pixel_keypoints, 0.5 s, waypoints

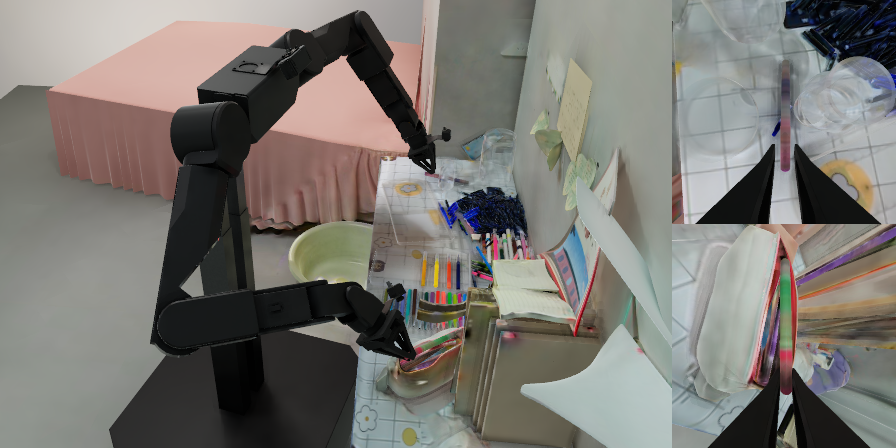R 143 257 1320, 73 66 19, 49 -30 -82, 12. L 297 -171 2072, 48 79 38, -26 55 -80, 20. Base. Camera 1067, 0 -83 -56

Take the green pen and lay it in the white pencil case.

R531643503571700500578698507 L578374502594425504596418501 B500500500
